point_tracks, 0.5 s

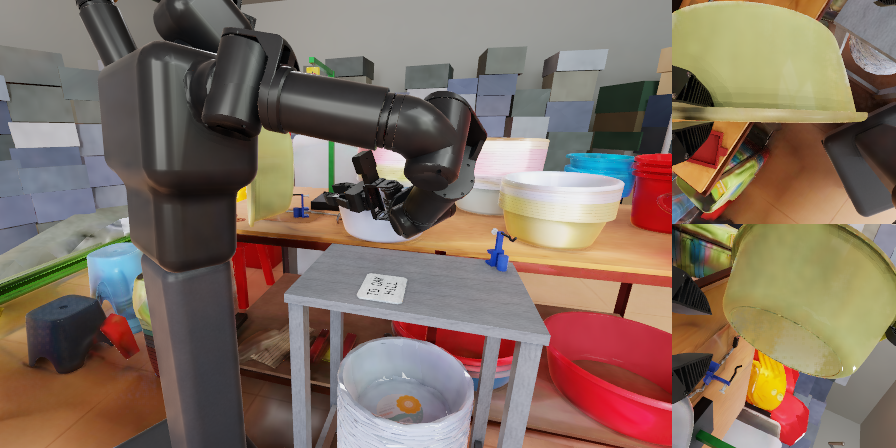R -13 -91 967, -67 -15 72, 67 -53 52, 33. L -270 -344 1027, -7 95 31, -96 3 -29, 11. Camera 360, 0 -96 -28
0: (361.8, 196.3, 0.880)
1: (325.4, 197.1, 0.953)
2: (337.7, 188.4, 0.981)
10: (247.8, 70.1, 0.990)
11: (243.3, 112.2, 1.022)
12: (253.6, 112.9, 1.031)

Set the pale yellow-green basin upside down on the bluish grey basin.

0: (353.2, 202.3, 0.865)
1: (316.3, 197.4, 0.934)
2: (329.9, 190.2, 0.963)
10: (248.2, 67.1, 0.977)
11: (247.1, 110.2, 1.010)
12: (253.8, 110.4, 1.018)
